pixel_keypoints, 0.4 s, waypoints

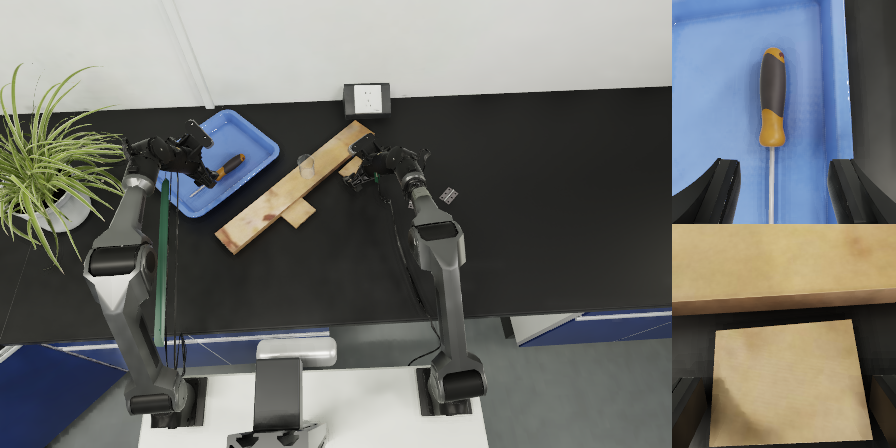R 66 -156 1160, -46 -4 89, 70 -64 33, 77. L -337 -149 1029, 21 -3 98, 70 70 -13, 46. Camera 968, 0 -47 -88

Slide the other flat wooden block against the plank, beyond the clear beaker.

R542417498508437496528411496 L343406500380429500361400501
